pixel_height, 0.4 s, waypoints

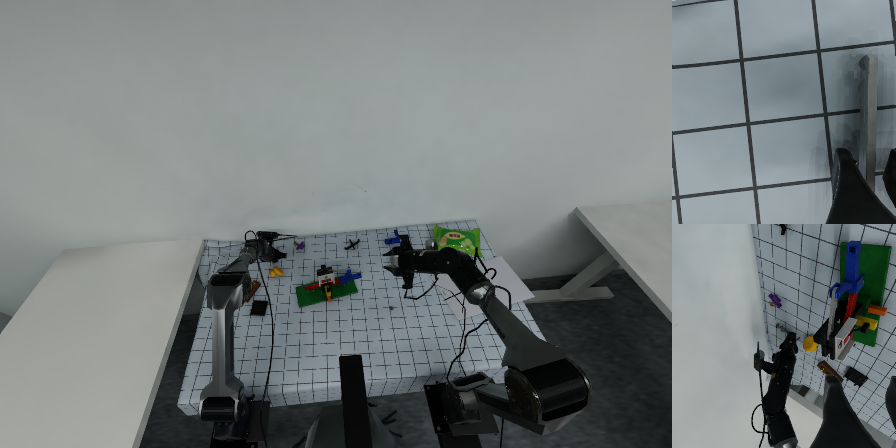R 134 665 438, -52 70 49, 2 58 -81, 28. L -297 960 661, 5 91 41, 99 -1 -10, 22. Camera 984, -2 75 66, 100 3 0

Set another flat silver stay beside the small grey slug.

R389261320500500500501 L275256021502500500489
